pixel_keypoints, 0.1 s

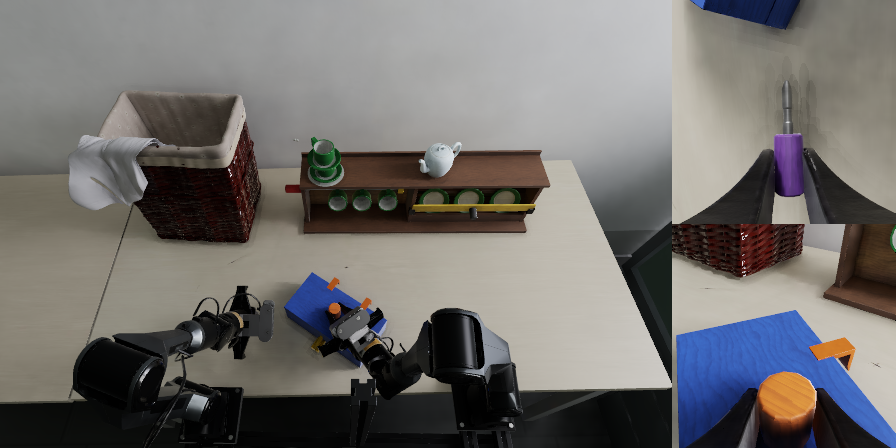R -1 208 951, -50 -46 73, 84 -47 28, 29. L -204 233 994, 18 12 98, -2 99 -12, 15. Camera 998, -3 -55 -83

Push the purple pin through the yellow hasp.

R528683500493637502506625498 L399659497426652494427641491
